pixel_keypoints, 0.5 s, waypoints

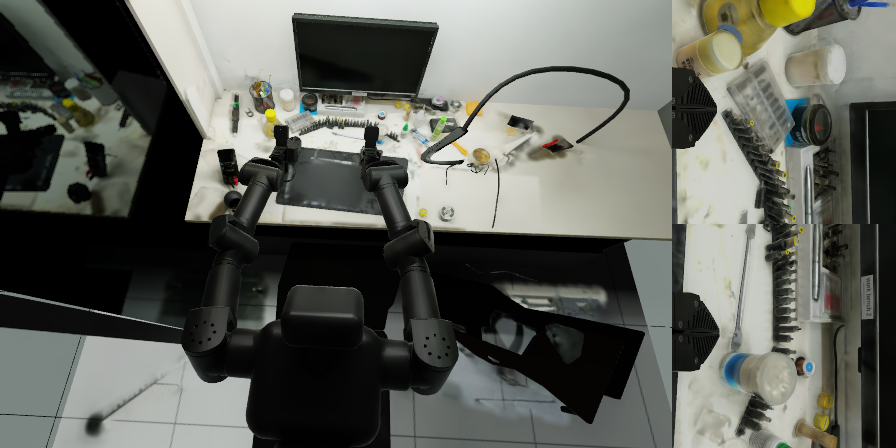R 130 -301 1349, 3 -44 90, 100 6 -1, 0. L -162 -335 1358, 10 -51 85, 99 13 -4, 0. Camera 1170, 2 -37 -93

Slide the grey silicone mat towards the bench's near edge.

R533404511530392511534393511 L453394509462382511458381511
